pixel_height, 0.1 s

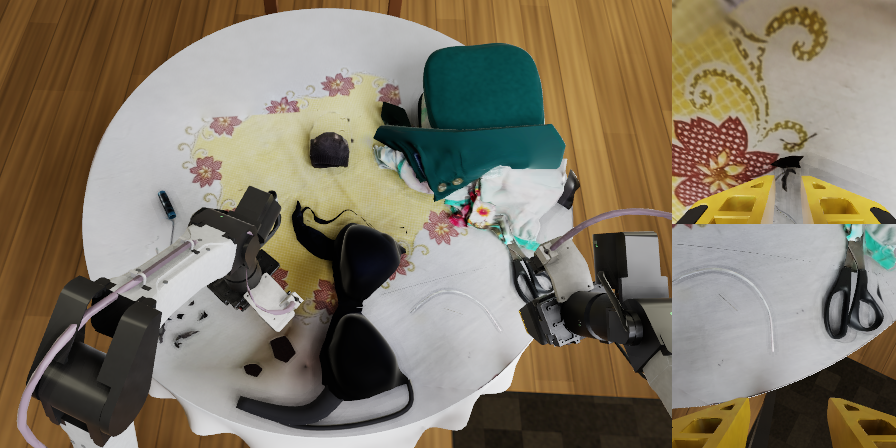R 308 751 239, -16 92 37, 92 0 39, 39. L -136 887 310, 2 100 3, -65 4 -76, 12. Camera 904, 1 90 45, 100 -1 0

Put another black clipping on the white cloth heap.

R546308153500500500501 L251295009498500502492
